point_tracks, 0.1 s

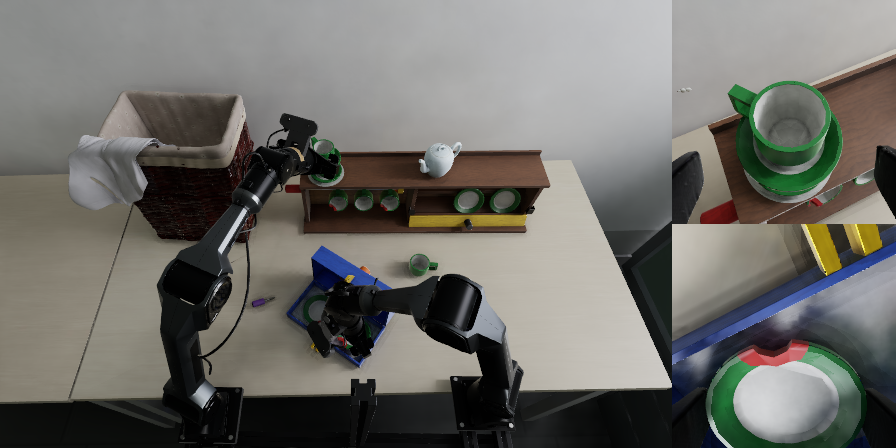R 41 268 992, 13 51 85, -44 -74 51, 83. L -49 -159 947, 33 -25 91, 92 31 -25, 97. Camera 998, -3 -55 -83
0: (347.7, 317.7, 0.890)
1: (362.7, 351.9, 0.966)
2: (343.3, 315.2, 1.018)
10: (293.6, 161.6, 0.838)
11: (338.1, 163.1, 0.933)
12: (293.1, 149.6, 0.962)

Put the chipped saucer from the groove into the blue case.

0: (347.6, 318.3, 0.892)
1: (361.1, 350.7, 0.970)
2: (343.3, 316.9, 1.018)
10: (293.7, 161.6, 0.838)
11: (338.3, 163.1, 0.933)
12: (293.0, 149.6, 0.962)
